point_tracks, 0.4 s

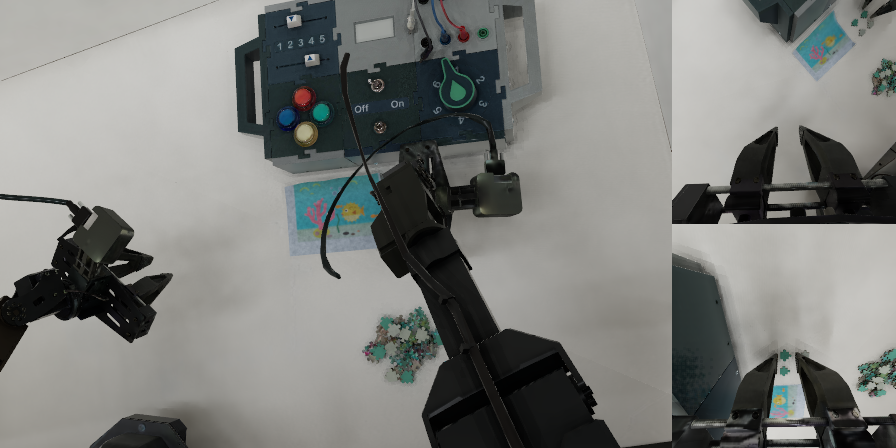R 126 -15 843, 29 9 95, 6 99 -11, 23. L -235 62 824, 49 -17 85, 73 61 -30, 30. Camera 859, -29 -7 -95
0: (416.1, 200.9, 0.729)
1: (430.5, 196.3, 0.845)
2: (432.9, 228.6, 0.840)
10: (75.7, 297.0, 0.721)
11: (166.3, 284.0, 0.816)
12: (141.3, 259.6, 0.831)

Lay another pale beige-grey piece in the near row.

0: (415.5, 200.1, 0.726)
1: (429.6, 195.6, 0.842)
2: (432.1, 227.2, 0.838)
10: (75.6, 296.9, 0.721)
11: (166.3, 284.1, 0.816)
12: (141.3, 259.7, 0.831)
